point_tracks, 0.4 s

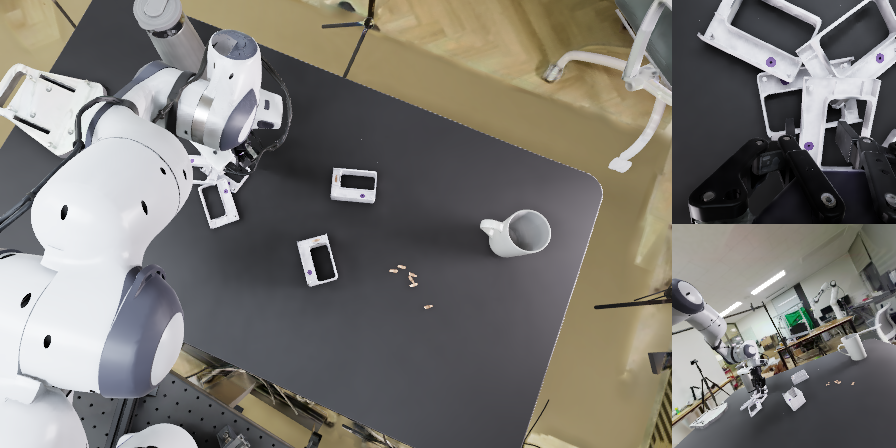R -225 -149 985, -21 36 91, -69 -71 12, 43. Camera 964, 0 -20 -98
0: (233.8, 125.8, 0.876)
1: (243.3, 166.3, 0.981)
2: (224.0, 146.3, 0.989)

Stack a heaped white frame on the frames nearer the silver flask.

0: (233.8, 126.0, 0.873)
1: (243.6, 166.5, 0.978)
2: (224.4, 146.5, 0.986)
